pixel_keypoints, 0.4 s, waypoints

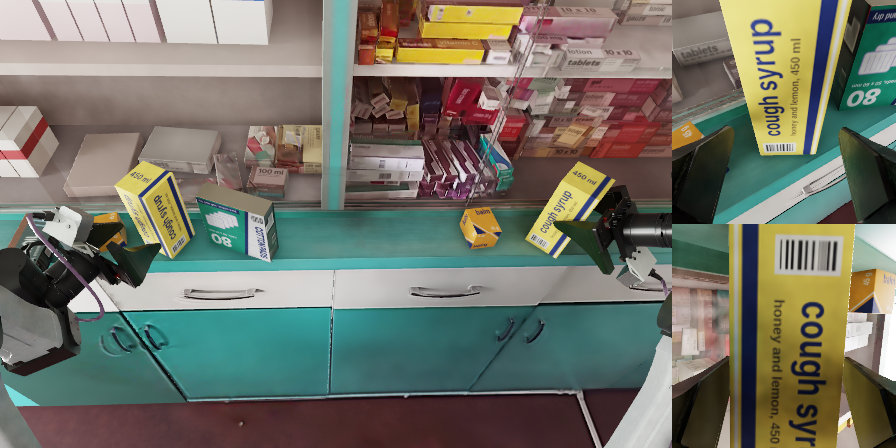R 445 -20 806, -53 0 85, -70 57 -44, 86. L -354 22 753, 47 -68 56, 88 39 -26, 86. Camera 1591, 3 -63 -78

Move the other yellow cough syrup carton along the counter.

R856490390794462411759513414 L252591514330533513282497515
